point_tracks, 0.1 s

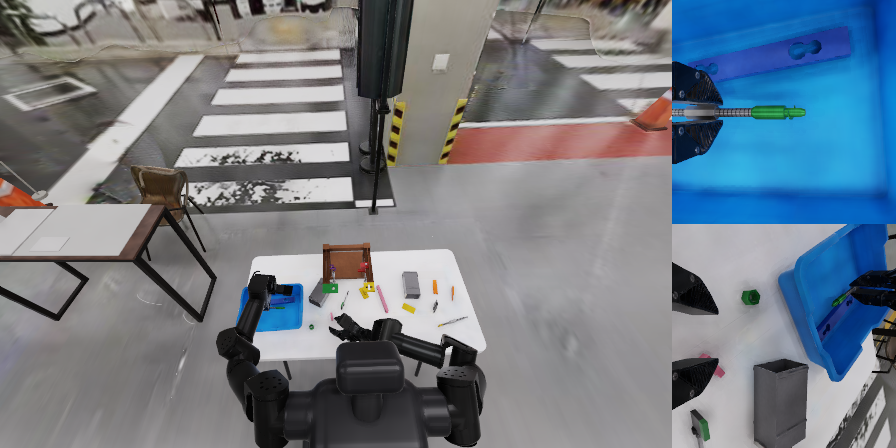R -8 475 1292, -58 5 81, 54 -72 44, 39. L -350 422 1387, -12 69 72, -3 72 -70, 13. Camera 1376, -3 -65 -76
0: (350.0, 330.9, 1.194)
1: (330.8, 329.8, 1.279)
2: (337.6, 318.8, 1.305)
10: (265.7, 295.2, 1.302)
11: (266.6, 310.0, 1.376)
12: (267.9, 304.0, 1.399)

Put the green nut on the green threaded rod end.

0: (343.8, 327.3, 1.205)
1: (325.4, 329.1, 1.286)
2: (331.4, 317.7, 1.314)
10: (265.6, 295.2, 1.302)
11: (266.8, 308.9, 1.381)
12: (267.6, 305.2, 1.395)
